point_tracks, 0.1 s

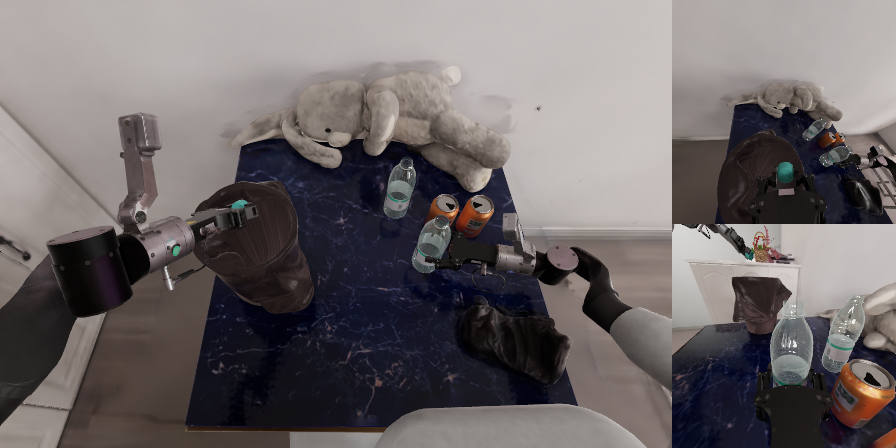R 226 52 819, -96 -15 24, 26 -82 51, 63. L -165 -24 595, 34 -29 89, 93 -5 -37, 30. Camera 823, 0 -53 -85
0: (488.5, 255.6, 0.790)
1: (431.3, 262.2, 0.799)
2: (435.5, 231.8, 0.840)
10: (186.9, 232.5, 0.488)
11: (250.5, 209.2, 0.586)
12: (226.0, 210.9, 0.604)

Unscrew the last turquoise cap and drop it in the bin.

0: (488.2, 255.7, 0.791)
1: (432.2, 254.5, 0.810)
2: (434.3, 239.4, 0.830)
10: (187.3, 233.9, 0.491)
11: (242.9, 211.6, 0.595)
12: (233.2, 212.3, 0.603)
